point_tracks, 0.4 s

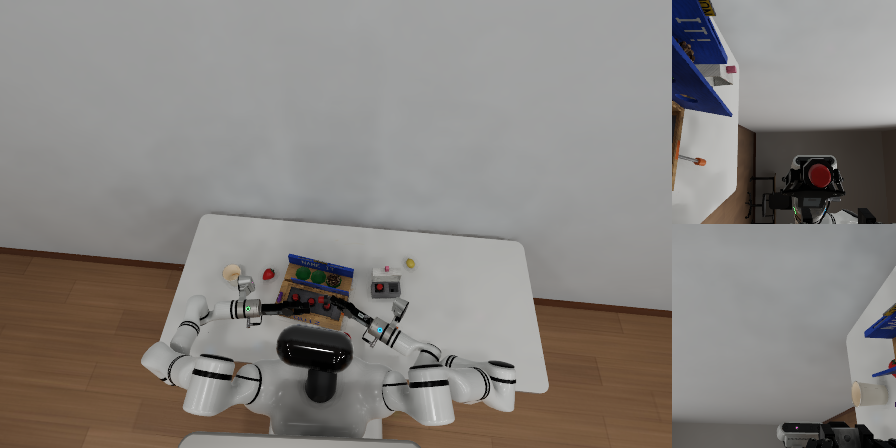R -4 245 1180, -83 -45 32, 5 51 86, 22. L -95 263 1163, 100 -3 3, 1 -51 -86, 43. Camera 1396, 1 -51 -86
0: (367.2, 321.4, 1.142)
1: (334.3, 299.0, 1.162)
2: (335.0, 303.3, 1.198)
10: (267.1, 309.6, 1.160)
11: (305.0, 304.9, 1.136)
12: (306.3, 311.2, 1.190)

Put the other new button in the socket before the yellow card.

0: (364.2, 323.4, 1.140)
1: (331.7, 300.8, 1.161)
2: (331.8, 304.1, 1.187)
10: (267.1, 309.5, 1.160)
11: (305.0, 304.9, 1.136)
12: (306.3, 311.2, 1.190)
